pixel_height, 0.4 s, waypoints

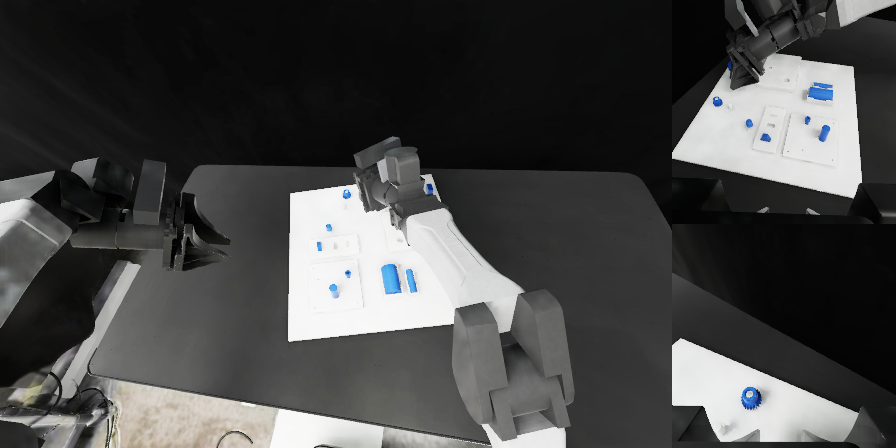R 13 555 446, -44 46 77, 87 3 49, 35. L -252 421 237, 81 56 19, 25 -2 -97, 31. Camera 598, -10 83 55, 99 12 0

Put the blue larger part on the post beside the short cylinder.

R396183082503531498508 L223250176500500500501
